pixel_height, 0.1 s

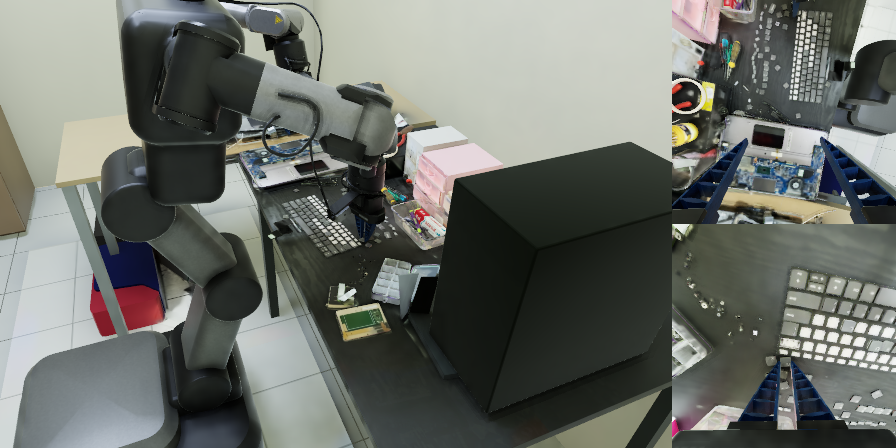R 75 756 1008, 0 100 -1, -65 0 76, 14. L -92 579 1298, 19 95 -26, -81 0 -59, 101. Camera 774, 0 58 81, 100 0 0

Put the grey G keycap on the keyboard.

R354226033502505497498 L303125195500500500500
